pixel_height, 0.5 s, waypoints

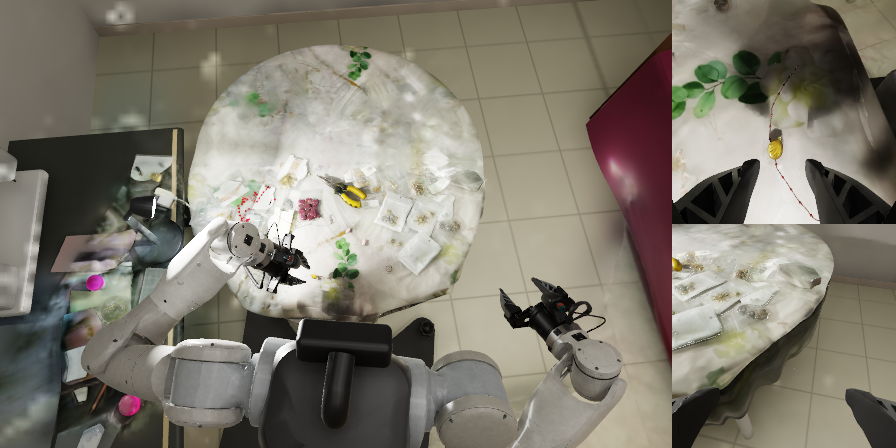R 433 1023 206, -25 59 77, 95 -1 31, 82. L -78 1100 261, 55 82 -13, -28 4 -96, 32. Camera 1140, 0 94 34, 100 -1 0

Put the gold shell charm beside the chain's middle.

L312275030498526507499
